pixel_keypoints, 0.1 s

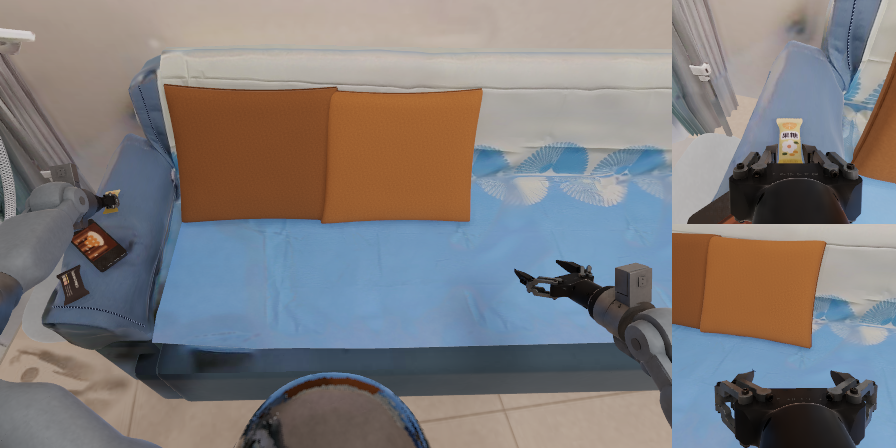R 440 93 855, -21 -27 94, 97 -19 16, 101. L -630 -59 1083, -19 -7 98, 96 -21 18, 34. Camera 1020, 2 -61 -79

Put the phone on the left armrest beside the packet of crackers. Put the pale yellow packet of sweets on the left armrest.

R741597500672571499723554501 L259470501291464502262473499
